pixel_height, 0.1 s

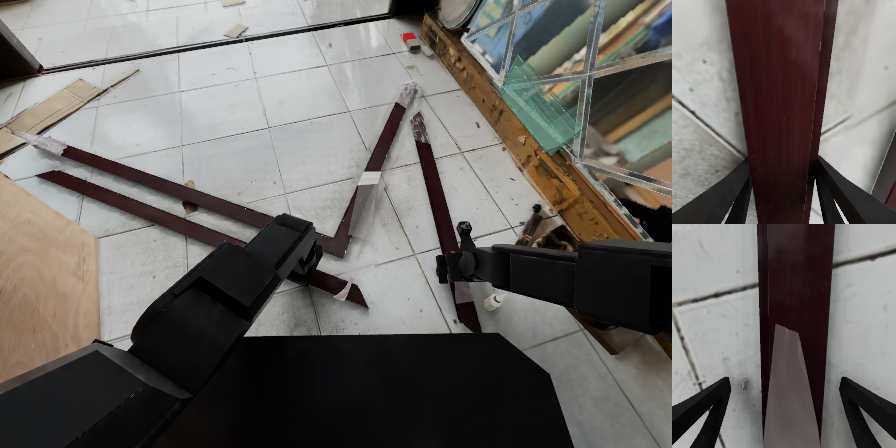R 304 730 280, -1 97 24, 100 0 5, 85. L -84 735 277, 0 100 0, 38 0 93, 47. Base. Camera 752, 0 87 50, 100 1 0

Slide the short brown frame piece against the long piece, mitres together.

R457271018501501499493 L305274016500500500483 B500500500
